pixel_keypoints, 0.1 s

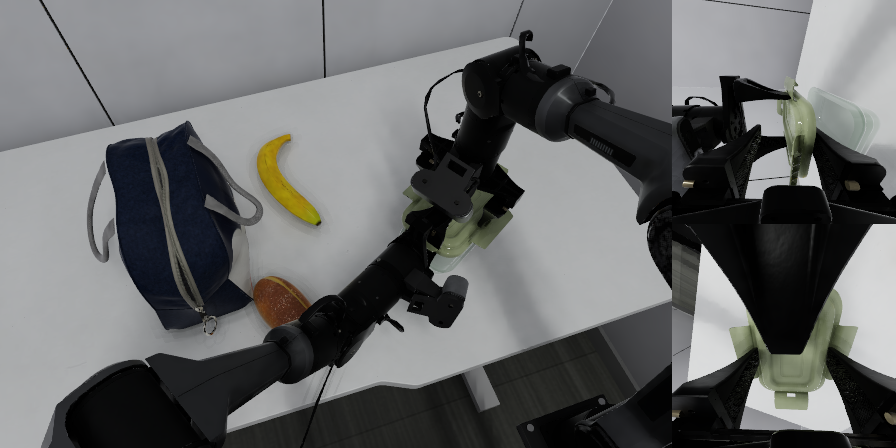R 172 -33 671, 1 52 85, -74 -57 36, 84. L 144 3 649, 67 -57 47, -7 58 81, 63. Camera 671, 0 -51 -86

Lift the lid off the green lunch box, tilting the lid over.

R643379492651494495594436492 L551585512601518489608493544
